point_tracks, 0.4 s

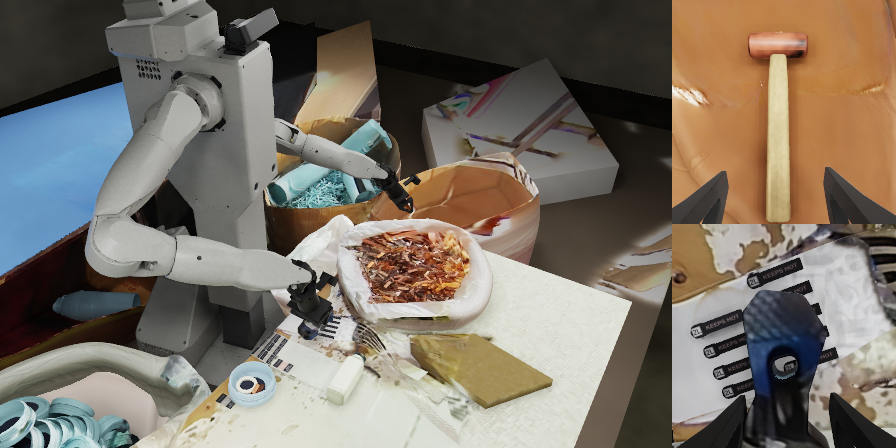R -53 263 1673, 19 63 76, 79 36 -49, 50. L 286 -69 2487, 52 58 63, 34 53 -78, 59. Camera 1222, 0 -83 -56
0: (306.3, 297.4, 1.582)
1: (306.4, 315.7, 1.690)
2: (326.5, 326.9, 1.656)
10: (393.3, 188.4, 2.412)
11: (411.4, 211.9, 2.457)
12: (403.0, 201.9, 2.518)

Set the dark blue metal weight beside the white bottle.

0: (306.8, 295.3, 1.580)
1: (312.8, 316.4, 1.679)
2: (320.7, 320.8, 1.665)
10: (393.4, 188.4, 2.412)
11: (411.5, 211.9, 2.456)
12: (403.0, 201.8, 2.518)
